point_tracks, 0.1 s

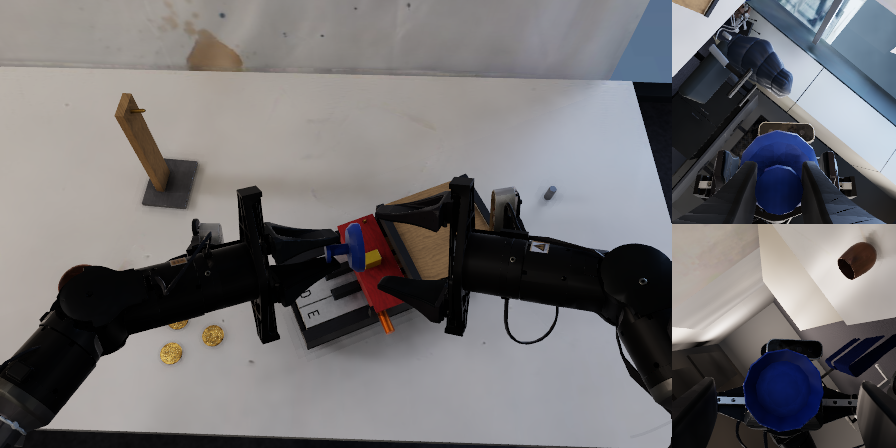R 58 26 571, -91 -12 40, 5 91 41, 75. L -13 28 571, 91 -22 35, -6 -91 -41, 24. Camera 875, 0 -46 -89
0: (512.3, 267.5, 0.523)
1: (391.6, 207.1, 0.551)
2: (392.8, 289.1, 0.590)
10: (208.7, 280.8, 0.529)
11: (322.1, 231.9, 0.561)
12: (325.1, 269.7, 0.580)

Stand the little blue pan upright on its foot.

0: (511.5, 266.2, 0.522)
1: (389.8, 206.9, 0.548)
2: (391.3, 288.4, 0.587)
10: (209.1, 280.9, 0.532)
11: (321.5, 234.3, 0.567)
12: (324.3, 267.0, 0.582)
